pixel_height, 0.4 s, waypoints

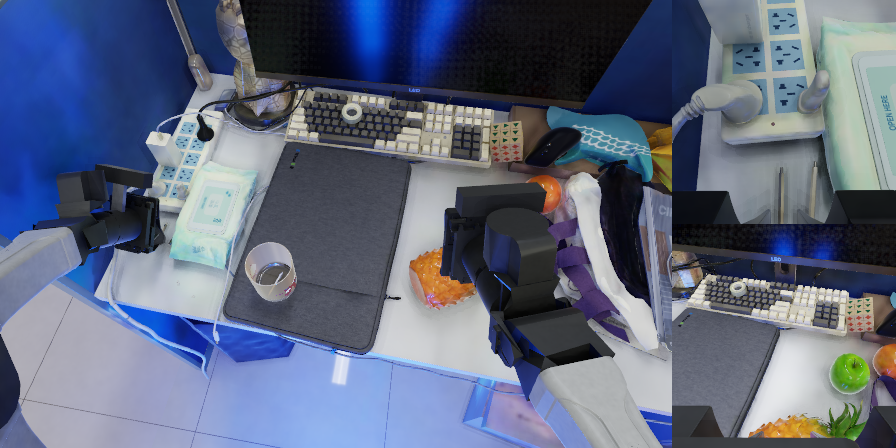R 170 577 279, -5 52 85, 100 0 6, 39. L -372 747 378, 17 79 59, 97 -3 -25, 22. Camera 763, -2 88 48, 100 2 0

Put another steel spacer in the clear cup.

R461244186500500500501 L157238009504499501499
